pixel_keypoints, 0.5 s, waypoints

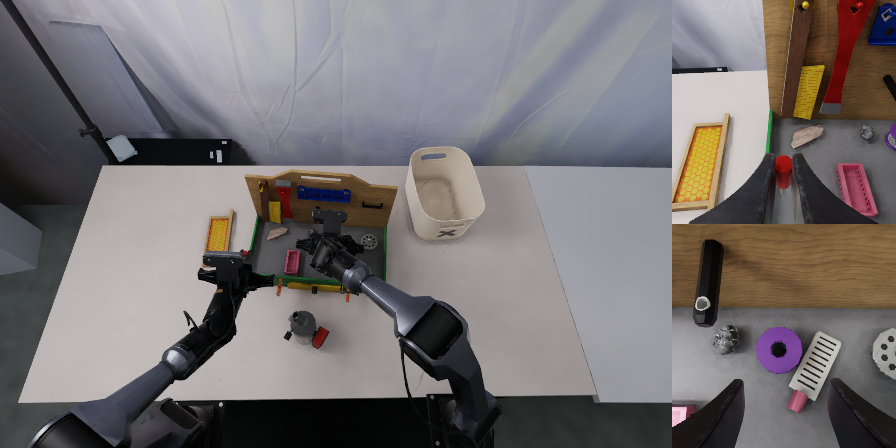R -13 47 965, 1 -8 100, 100 8 0, 53. L -211 75 857, 6 -57 82, 100 8 -1, 10. Camera 988, 2 -48 -88

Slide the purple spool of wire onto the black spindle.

R491534512478520510509525509 L393607503412551503403550503
